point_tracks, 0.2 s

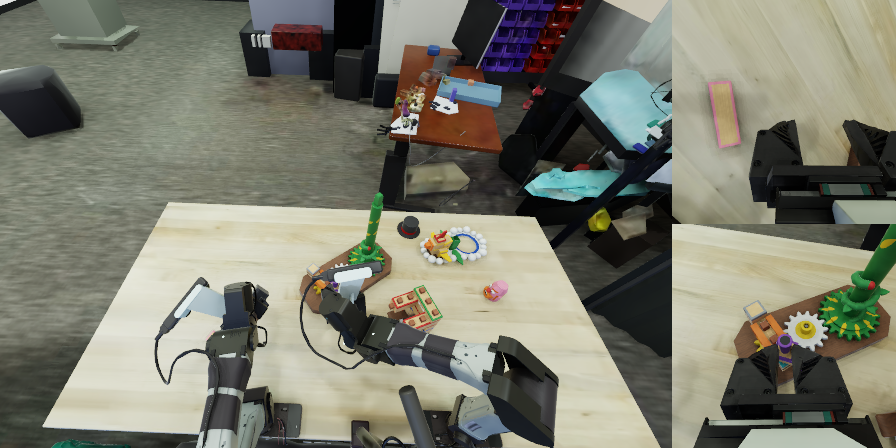R 0 177 807, -21 -34 92, 97 -16 16, 16. L -252 233 792, -26 1 97, 59 -79 17, 60. Camera 865, 2 -63 -78
0: (346.0, 311.8, 0.697)
1: (330.0, 286.8, 0.804)
2: (342.0, 284.4, 0.810)
10: (244.6, 319.8, 0.676)
11: (256.0, 294.6, 0.799)
12: (237.6, 318.4, 0.785)

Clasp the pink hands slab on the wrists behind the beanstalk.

0: (346.2, 311.7, 0.697)
1: (330.7, 286.7, 0.804)
2: (341.4, 284.5, 0.809)
10: (241.4, 343.6, 0.670)
11: (238.3, 322.8, 0.787)
12: (218.1, 350.1, 0.747)
